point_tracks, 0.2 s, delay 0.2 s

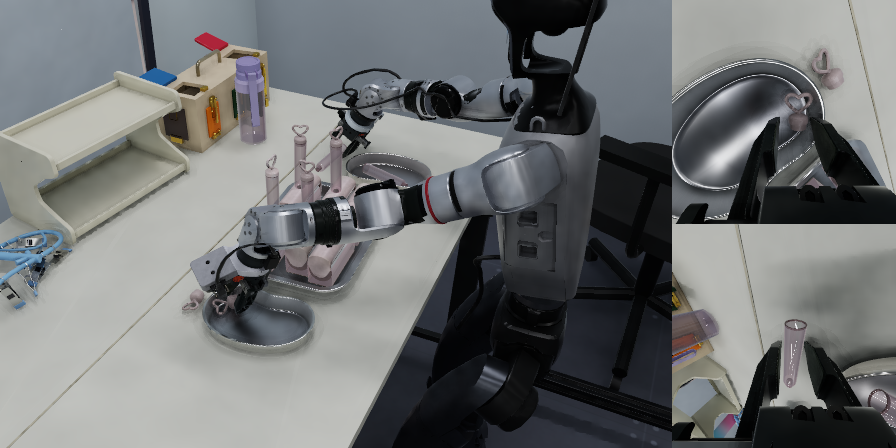R 6 -158 1448, -43 57 70, 76 65 -6, 26. L -159 118 1057, -35 69 63, -47 -72 51, 34. Camera 735, 0 -81 -58
0: (364.5, 111.9, 1.364)
1: (330.6, 143.4, 1.449)
2: (346.7, 157.0, 1.446)
10: (255.9, 248.5, 0.981)
11: (227.6, 286.4, 1.071)
12: (241.3, 313.2, 1.043)

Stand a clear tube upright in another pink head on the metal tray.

0: (364.4, 112.6, 1.364)
1: (331.0, 144.4, 1.450)
2: (347.1, 158.0, 1.447)
10: (256.3, 249.7, 0.981)
11: (228.3, 287.5, 1.071)
12: (242.4, 314.6, 1.043)
